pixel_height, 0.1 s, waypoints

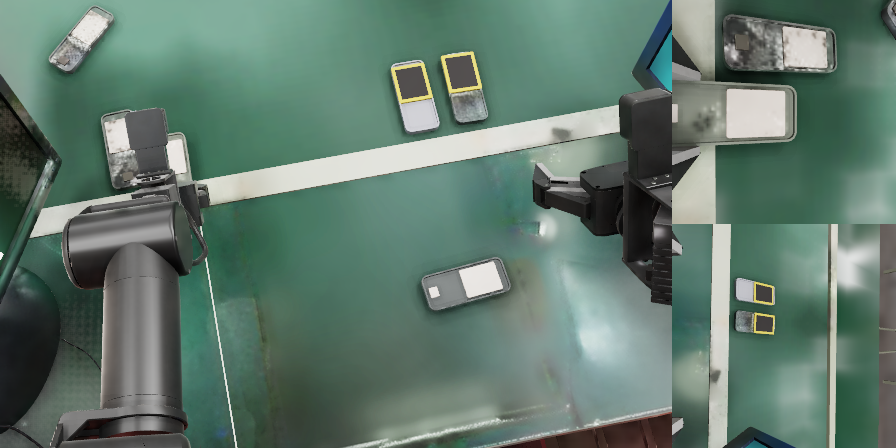R 272 871 403, -16 66 73, 98 0 22, 106. L -220 1103 452, -10 86 50, 98 1 18, 49. Camera 1131, 0 94 35, 100 0 0

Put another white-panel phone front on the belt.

R583159260499500501501 L174193029500500500485
